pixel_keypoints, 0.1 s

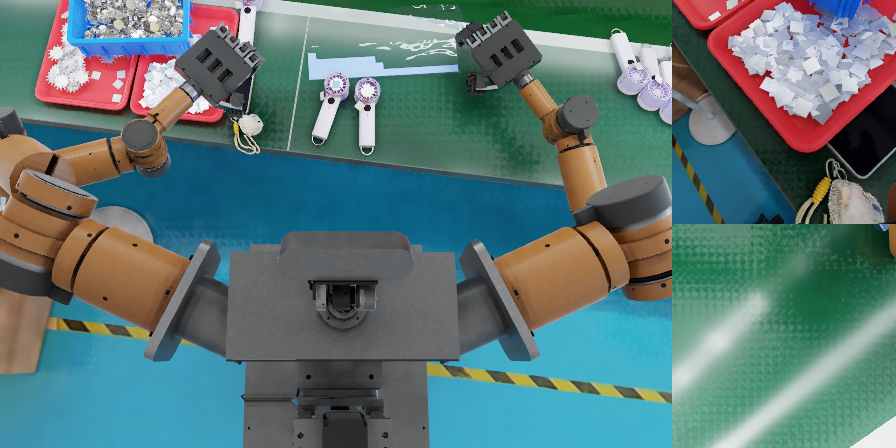R 367 -433 1483, -4 2 100, -4 100 -2, 81, tips -96 -69 153, -125 -151 153, -101 -171 151, -37 -90 43, -19 -109 35. L -235 -341 1358, -9 16 98, 8 -98 17, 63, tips -95 71 152, -112 136 153, -88 155 151, -37 90 42, -19 109 35. Camera 1358, 1 -23 -97

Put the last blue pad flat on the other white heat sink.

R650238502637235502636287502t500498498i499499500m500500500r500500499l500500500 L400260500406271499403314500t501501499i500500500m500500500r500500500l500500500
